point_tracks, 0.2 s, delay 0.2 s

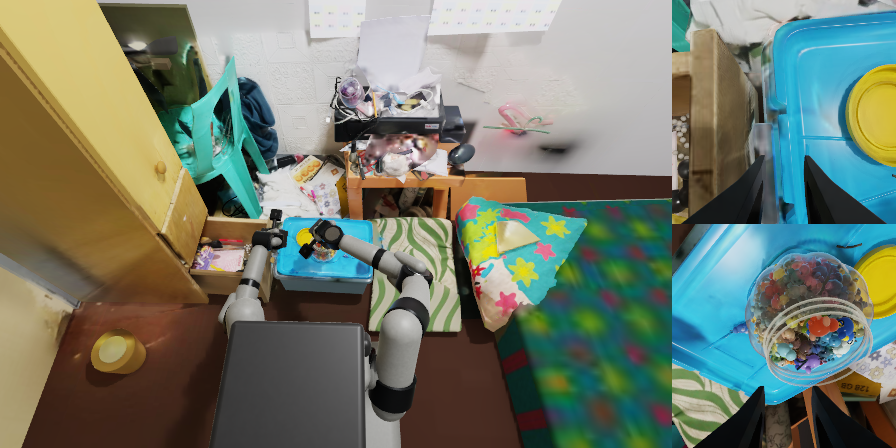R -31 60 1358, 12 30 95, -71 -64 30, 29. L -230 50 1458, 7 -3 100, 99 12 -7, 24. Camera 1327, 0 -54 -84
0: (322.6, 230.9, 1.245)
1: (332.3, 244.3, 1.351)
2: (323.0, 235.7, 1.366)
10: (271.6, 238.4, 1.339)
11: (284.4, 237.0, 1.457)
12: (273.7, 235.7, 1.460)

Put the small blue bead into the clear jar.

0: (350.7, 227.3, 1.251)
1: (345.8, 245.6, 1.351)
2: (341.9, 233.9, 1.367)
10: (271.7, 238.4, 1.339)
11: (284.4, 237.1, 1.457)
12: (273.7, 235.7, 1.460)
